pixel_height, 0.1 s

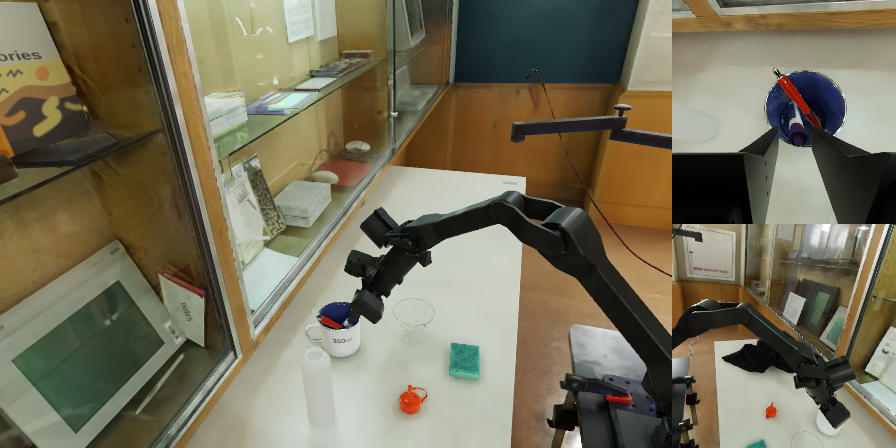R 3 616 728, -60 80 6, 25 12 96, 28. Camera 738, -3 49 87, 100 6 0

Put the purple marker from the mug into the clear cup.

R355310117500501500501
